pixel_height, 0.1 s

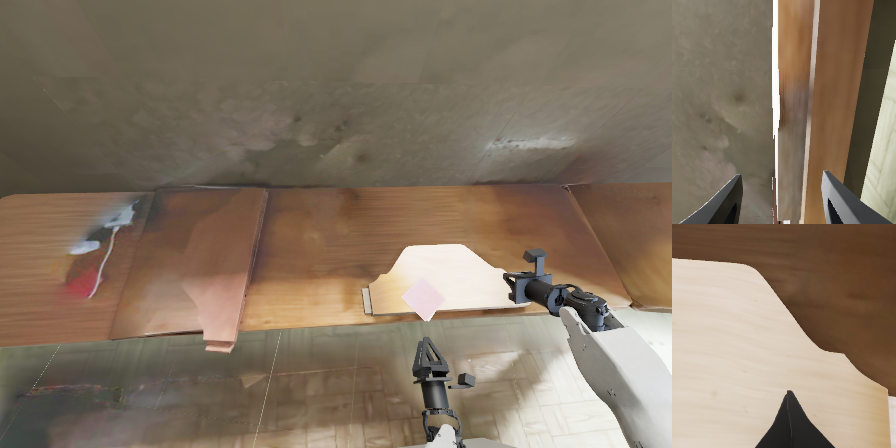R 533 696 271, -11 76 64, 99 0 17, 0. L 288 764 104, -2 6 100, 1 100 -6, 48. Base. Camera 794, 5 85 53, 100 -6 0

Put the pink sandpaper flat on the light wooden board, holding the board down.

R508276106501501501500 L424347029499500500501 B500500500
